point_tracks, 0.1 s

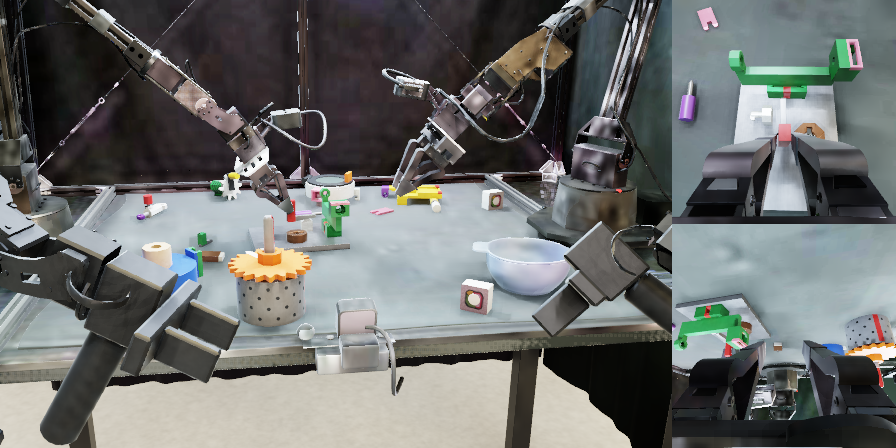R 104 -64 994, -68 70 21, 0 29 -96, 32. L -85 -31 1116, 59 71 38, 24 29 -93, 9. Camera 369, 0 -95 -30
0: (461.3, 124.5, 0.968)
1: (402.7, 178.2, 1.019)
2: (406.2, 186.1, 0.969)
10: (241.3, 153.1, 1.070)
11: (288.1, 208.2, 1.102)
12: (285.2, 203.7, 1.129)

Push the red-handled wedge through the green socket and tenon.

0: (460.4, 125.3, 0.968)
1: (402.0, 179.0, 1.019)
2: (405.5, 187.1, 0.969)
10: (242.7, 157.6, 1.071)
11: (288.8, 211.9, 1.107)
12: (286.9, 208.8, 1.125)
